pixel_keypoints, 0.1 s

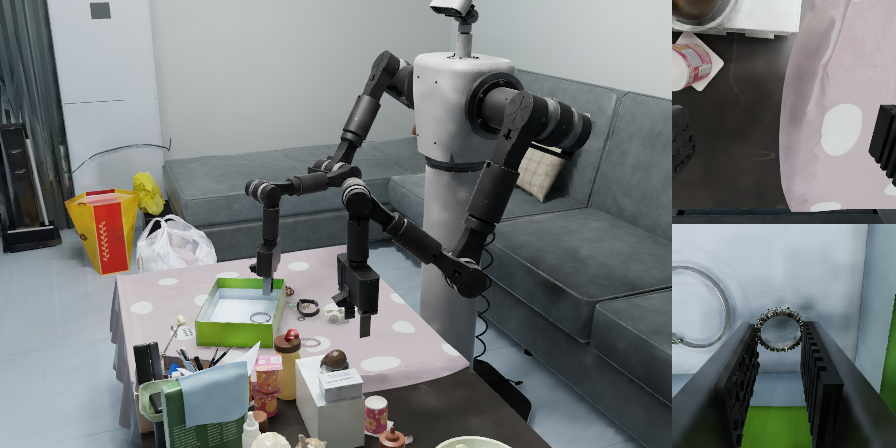R -198 190 1964, -7 96 28, 12 -27 95, 19. L 47 220 1512, 0 93 36, -36 -33 87, 80. Camera 916, 0 -94 -34

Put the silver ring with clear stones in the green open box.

R434553496432614499434609492 L521574500512631500530662500
